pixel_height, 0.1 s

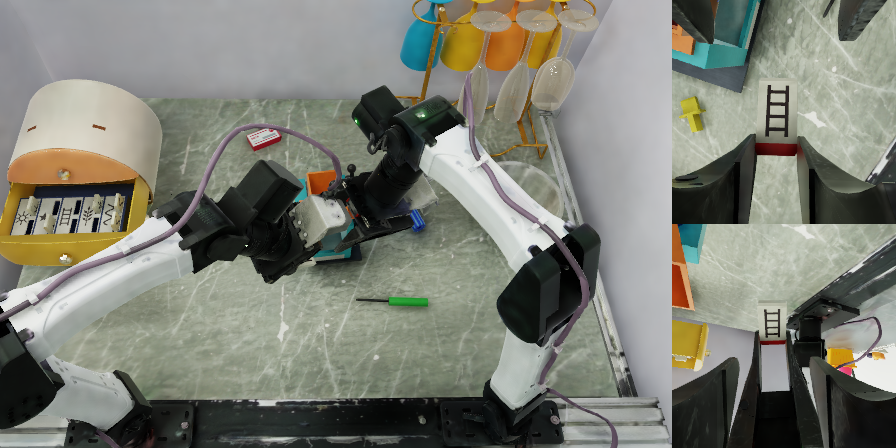R 25 725 428, -37 92 -10, 45 8 -89, 50. L -50 765 397, 48 81 33, 43 10 -90, 28. Camera 960, 3 85 52, 100 -3 0

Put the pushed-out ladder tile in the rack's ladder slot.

R317232231502492507501 L289250214507492496472
